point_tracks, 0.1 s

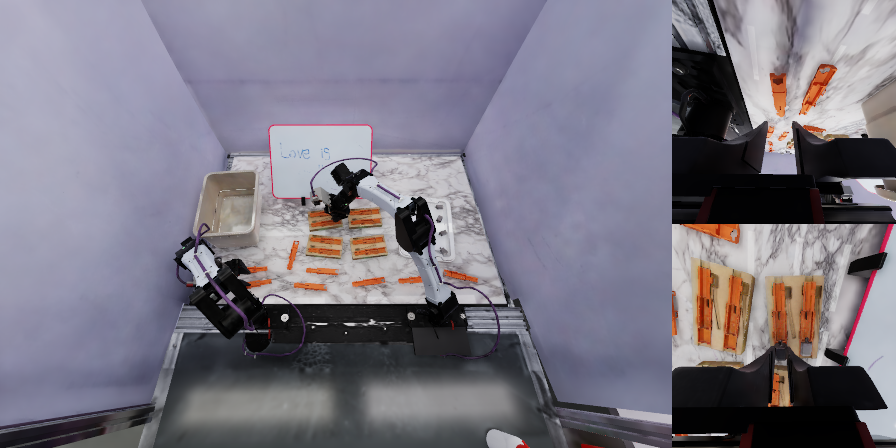R -6 -27 1053, -54 49 68, -15 -85 50, 19. L -315 191 919, 18 47 86, -18 -85 50, 41. Camera 957, 0 -49 -87
0: (351.9, 200.7, 0.971)
1: (335.1, 221.4, 1.043)
2: (333.7, 213.2, 1.063)
10: (227.3, 267.6, 0.816)
11: (245.6, 270.7, 0.934)
12: (245.8, 287.3, 0.904)

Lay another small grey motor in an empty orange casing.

0: (351.4, 201.0, 0.972)
1: (334.3, 219.8, 1.048)
2: (333.6, 215.6, 1.058)
10: (227.3, 267.7, 0.816)
11: (245.7, 270.7, 0.935)
12: (245.9, 287.5, 0.904)
